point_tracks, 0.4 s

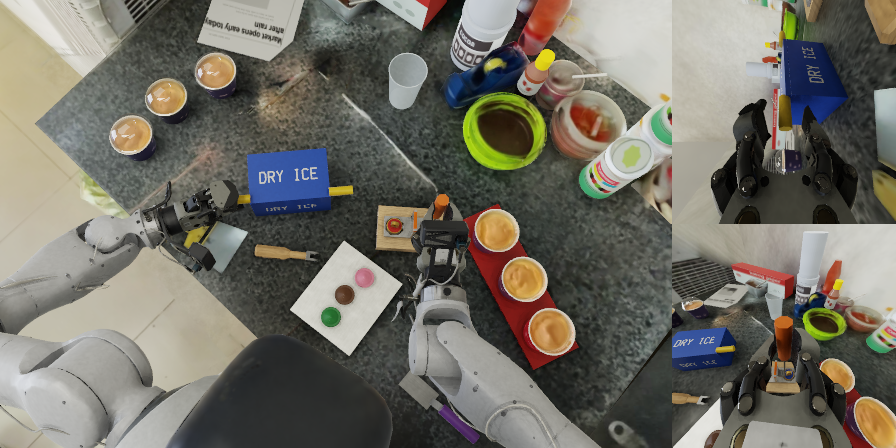R 178 -27 985, 4 -92 40, 100 4 -1, 20. L -199 -49 1134, 94 -33 13, 1 39 92, 44. Camera 1174, 0 -26 -97
0: (441.9, 274.7, 0.938)
1: (428.2, 207.6, 0.986)
2: (451.6, 208.6, 0.985)
10: (176.4, 219.3, 1.119)
11: (238.1, 206.2, 1.164)
12: (232.5, 192.3, 1.104)

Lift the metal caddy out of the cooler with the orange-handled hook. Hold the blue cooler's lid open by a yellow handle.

0: (464.5, 299.5, 0.894)
1: (447.6, 237.6, 0.968)
2: (459.6, 236.7, 0.967)
10: (155.1, 227.5, 1.094)
11: (218.8, 222.1, 1.155)
12: (214.7, 198.9, 1.101)
